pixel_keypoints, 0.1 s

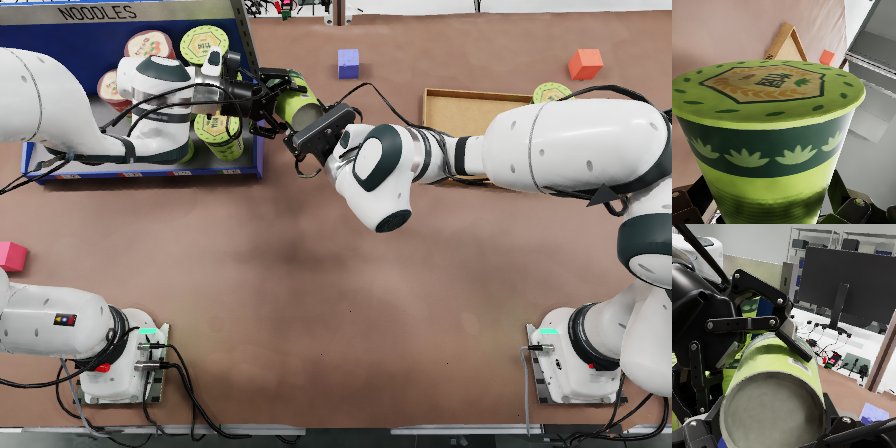R -71 -240 905, -49 -68 54, 82 -57 2, 78. L -73 -249 912, 93 6 37, 30 -72 -63, 90. Camera 1034, -1 -35 -94

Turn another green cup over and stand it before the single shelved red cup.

R494383501457347501479324500 L412316499471309514463351486
